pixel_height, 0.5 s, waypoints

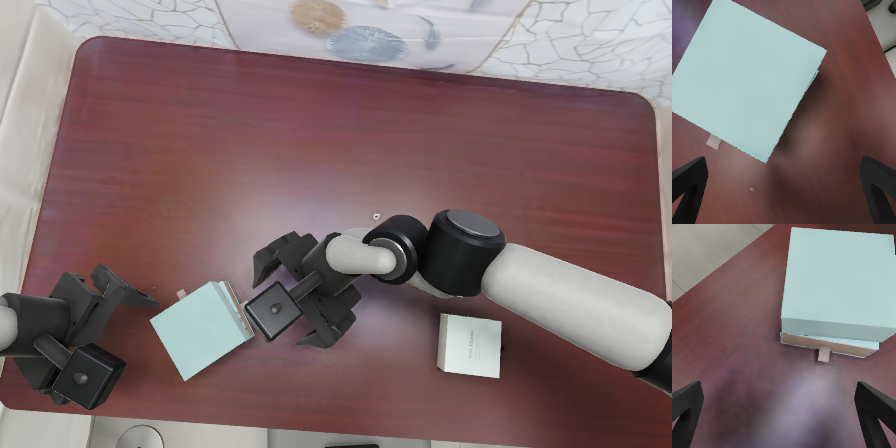R -48 491 -25, -56 68 -47, -63 1 77, 89. L -232 481 -53, 44 88 -17, -46 6 -89, 89. Camera 590, 4 98 18, 100 -4 0

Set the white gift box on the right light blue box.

R325318093503482500501 L116306124506501508501
